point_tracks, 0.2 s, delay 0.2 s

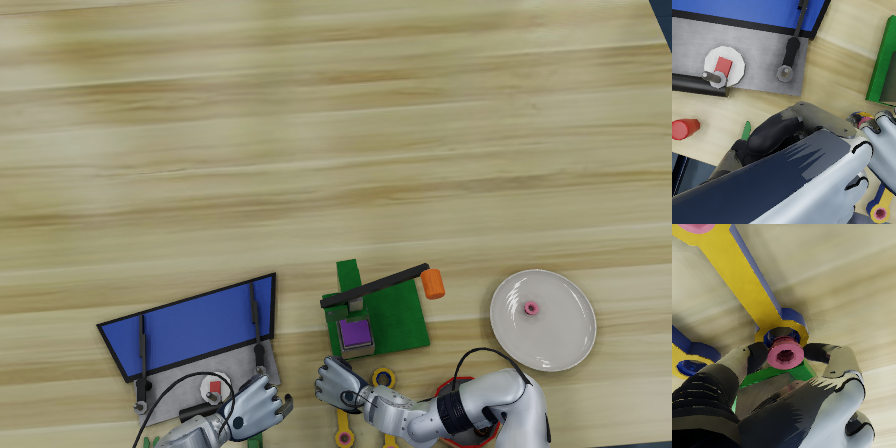R 4 280 976, 6 7 100, -95 -29 8, 24, tips 12 76 135, 13 113 134, -1 78 86, -15 79 84, -29 84 78. L -114 281 860, -4 16 99, 91 -41 10, 59, tips -10 63 136, -14 138 132, 4 82 83, 18 84 81, 32 88 73. Camera 1030, -2 -43 -90
0: (333.8, 399.7, 0.856)
1: (350.3, 386.7, 0.974)
2: (326.4, 378.9, 0.978)
3: (0.012, 0.076, 0.135)
4: (0.013, 0.113, 0.134)
5: (-0.001, 0.078, 0.086)
6: (-0.015, 0.079, 0.084)
7: (-0.029, 0.084, 0.078)
10: (254.9, 419.7, 0.741)
11: (286.1, 393.7, 0.864)
12: (239.4, 416.2, 0.856)
13: (-0.010, 0.063, 0.136)
14: (-0.014, 0.138, 0.132)
15: (0.004, 0.082, 0.083)
16: (0.018, 0.084, 0.081)
17: (0.032, 0.088, 0.073)

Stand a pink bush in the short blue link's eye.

0: (334.2, 400.8, 0.862)
1: (344.6, 386.0, 0.981)
2: (333.8, 382.4, 0.982)
10: (255.0, 419.7, 0.742)
11: (287.2, 393.2, 0.864)
12: (238.5, 416.7, 0.856)
13: (-0.010, 0.064, 0.136)
